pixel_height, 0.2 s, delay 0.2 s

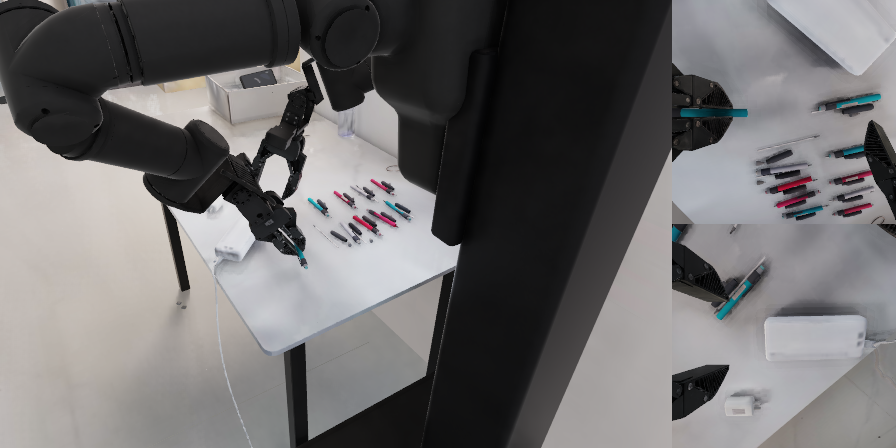R -160 537 990, -35 94 -2, -91 -33 25, 71. L -77 560 790, 37 84 40, 83 -49 26, 11. Camera 617, 1 54 84, 100 -1 0

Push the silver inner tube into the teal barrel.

R279199074509467487499 L296246057501499499489
